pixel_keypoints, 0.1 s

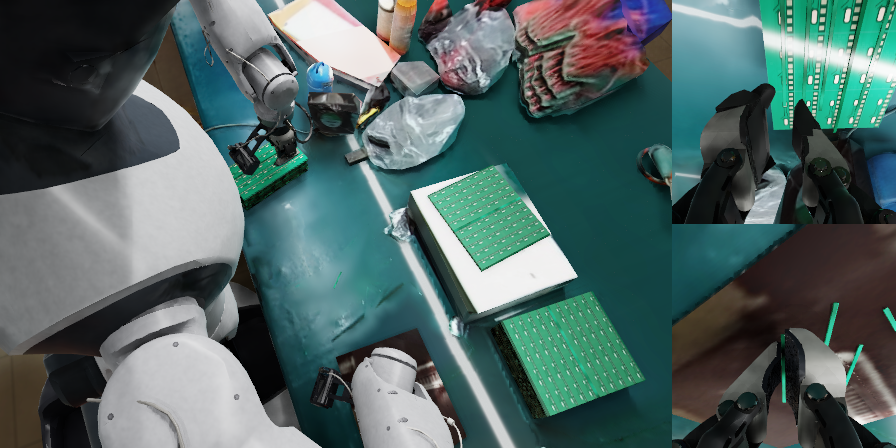R 81 358 884, 1 46 89, 30 -85 44, 2. L -124 -160 1041, 0 45 89, -62 -70 36, 10. Camera 968, 0 -46 -89

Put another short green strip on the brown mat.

R545755501539771502541759499 L442350500443392501453408499
